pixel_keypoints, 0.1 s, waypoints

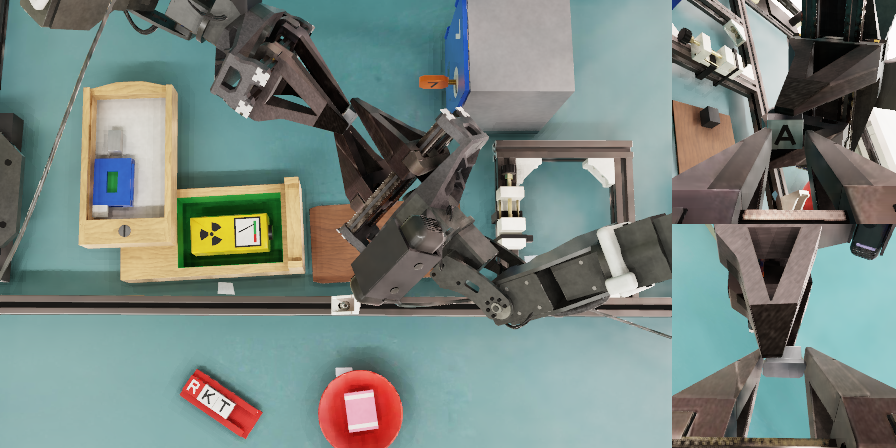R 18 -93 663, -64 -73 23, 57 -66 -49, 22. L 2 -108 664, 85 53 9, -22 49 -85, 18. Camera 804, -1 -18 -98

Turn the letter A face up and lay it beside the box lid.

R608491499500384505538315493 L389218499499330511504319488
